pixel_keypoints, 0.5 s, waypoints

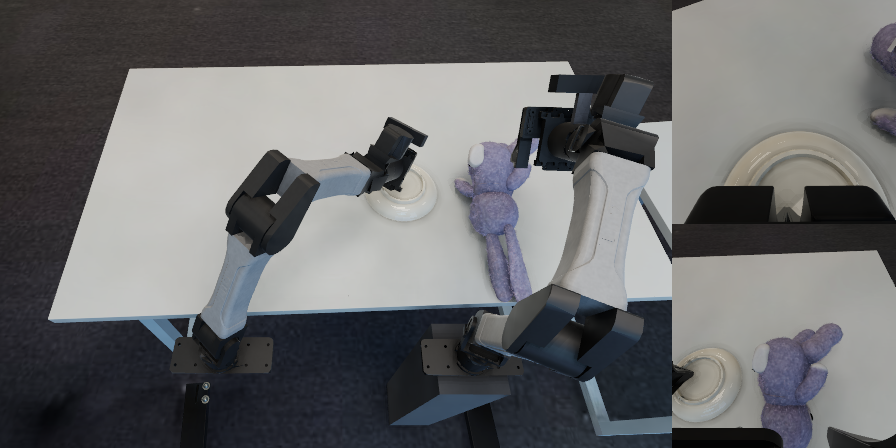R 369 -120 748, 0 -30 95, 100 2 0, 74. L 147 -111 994, 45 -23 86, 81 51 -29, 0. Camera 846, 1 -51 -86

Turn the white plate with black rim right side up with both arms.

R733421499674403499721405499 L534452518553446520547440519
